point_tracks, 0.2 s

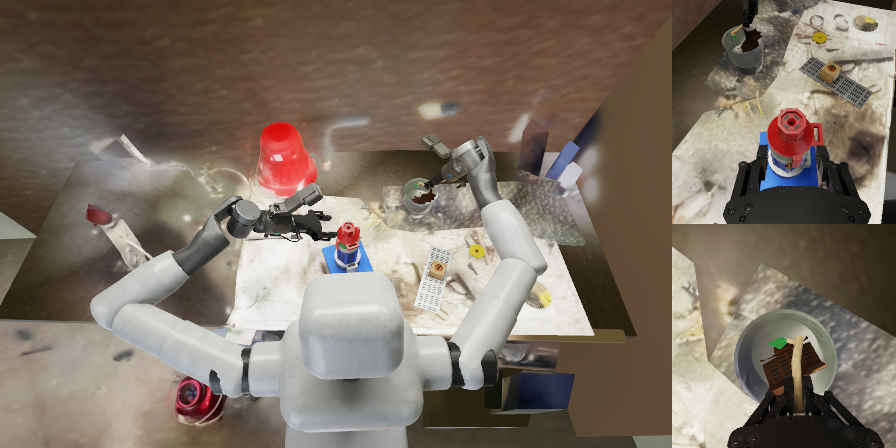R 321 -130 1236, -19 21 96, 85 -46 27, 8. L -16 6 1003, 78 6 62, 32 81 -49, 49. Camera 1135, -1 -52 -86
0: (445.7, 174.5, 1.121)
1: (425.7, 188.1, 1.232)
2: (432.1, 184.6, 1.240)
10: (293.8, 223.5, 0.929)
11: (334.4, 236.5, 0.986)
12: (326.6, 216.5, 1.021)

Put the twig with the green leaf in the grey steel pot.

0: (445.1, 175.5, 1.125)
1: (426.1, 188.5, 1.238)
2: (430.5, 185.9, 1.243)
10: (293.8, 223.4, 0.929)
11: (334.5, 236.6, 0.986)
12: (326.6, 216.4, 1.021)
